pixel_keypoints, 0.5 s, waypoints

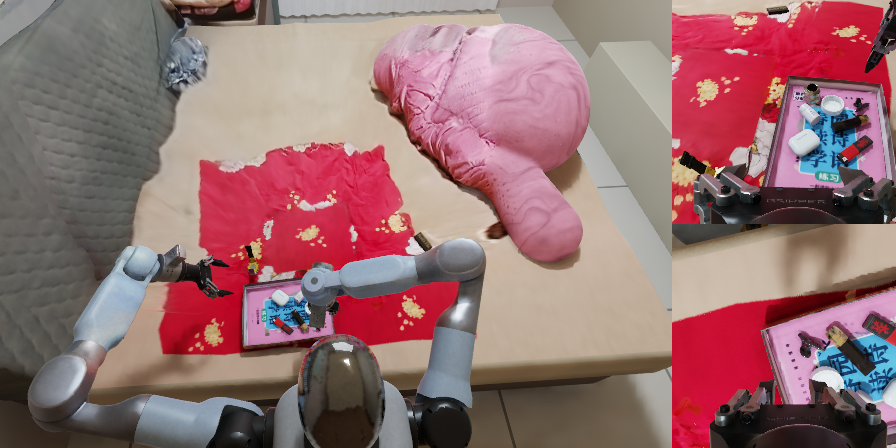R -36 286 1263, 2 42 91, -99 -12 7, 34. L -333 177 1244, 63 25 73, 28 81 -52, 96. Camera 1322, 0 -56 -83

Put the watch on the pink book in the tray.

R525615459532636457521624466 L384536539393586541410553529
